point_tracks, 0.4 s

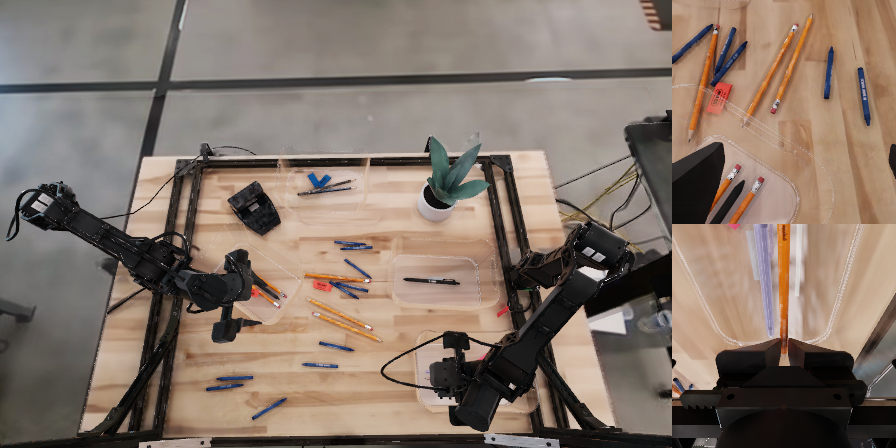R 237 353 923, -38 38 84, -2 91 -42, 7. L -164 169 868, 70 35 63, -5 89 -44, 79. Camera 1033, -2 -42 -91
0: (475.4, 375.5, 0.822)
1: (439.4, 372.5, 0.929)
2: (440.4, 385.1, 0.917)
10: (209.4, 289.1, 0.793)
11: (256.3, 326.1, 0.846)
12: (262.3, 280.9, 0.890)

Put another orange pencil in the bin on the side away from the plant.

0: (475.6, 375.5, 0.821)
1: (439.3, 369.3, 0.930)
2: (440.8, 388.3, 0.914)
10: (209.4, 289.1, 0.793)
11: (256.3, 326.3, 0.846)
12: (262.4, 280.8, 0.890)
